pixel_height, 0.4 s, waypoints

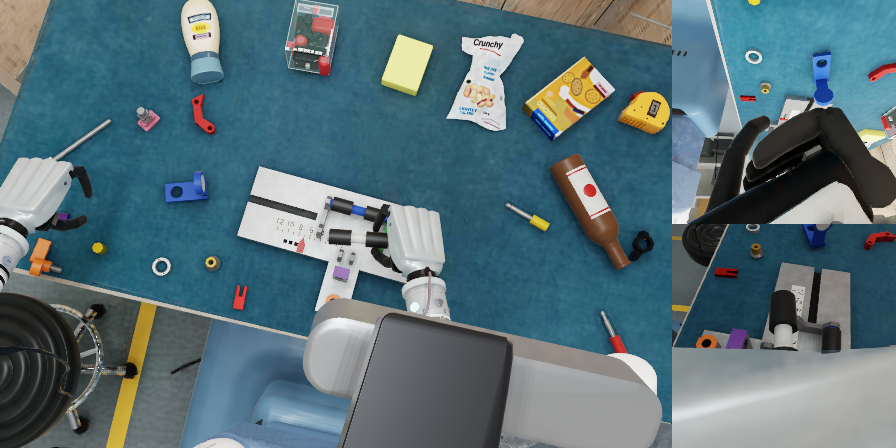R 65 1004 173, -71 70 10, 11 -4 99, 25, tips -31 81 134, -35 120 133, -30 80 72, -46 83 67, -64 89 60. L -383 936 213, 57 82 -6, 10 1 100, 28, tips 34 79 134, 39 122 132, 32 81 71, 49 85 65, 65 90 57. Camera 1125, 0 98 19, 100 0 0

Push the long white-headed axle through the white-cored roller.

R366242068498520510475t500500500 L085207189500500500502t500501500i500499500
